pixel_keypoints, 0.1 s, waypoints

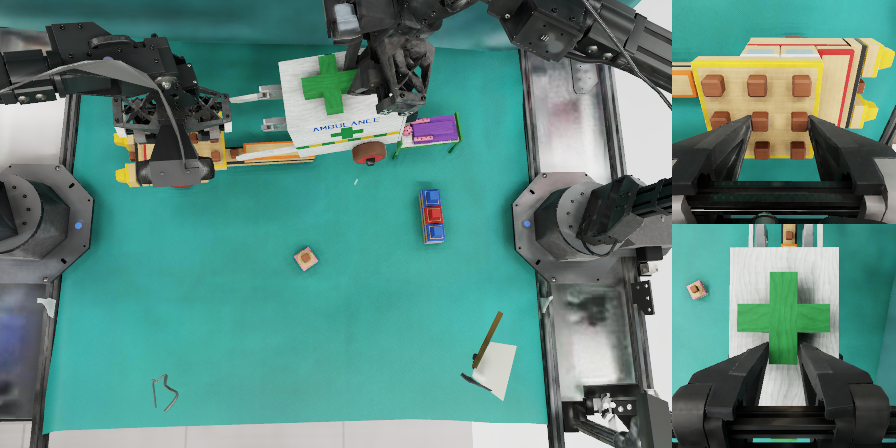R 22 -183 574, -50 20 84, -15 -98 14, 22. L -238 -136 701, -22 20 95, -97 10 -24, 45. Camera 826, 5 -18 -98

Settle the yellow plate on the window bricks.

R563205524506296520504274515 L338318503341372510354371495
